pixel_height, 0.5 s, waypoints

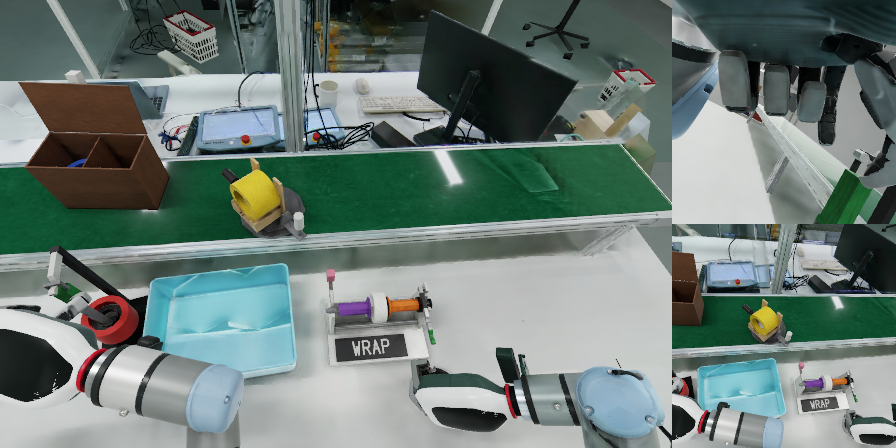R 251 773 131, -5 83 56, -100 0 -8, 23, tips 28 92 189, 29 131 191, 32 113 125, 3 132 142, -23 143 118. L -440 551 186, -37 50 78, -91 -4 -40, 43, tips -21 89 196, -24 145 202, -19 114 125, -3 124 104, 16 127 84. Camera 818, 5 83 56, 100 -6 0

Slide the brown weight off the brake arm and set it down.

R427373044500500500524t502493504i503507505m500500500 L054308268500500500505t500501500i500500500
